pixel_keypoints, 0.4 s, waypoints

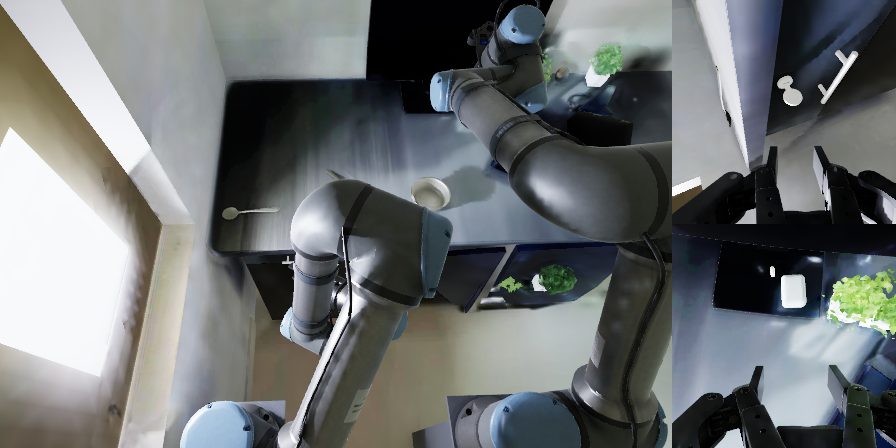R 359 -338 1101, 0 14 99, 99 -14 2, 59. L -103 122 1072, -74 -28 61, 18 79 58, 34. Camera 1146, -1 -49 -87

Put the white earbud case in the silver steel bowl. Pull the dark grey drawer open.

R638264600612300589636294589 L503613556470593543469570544
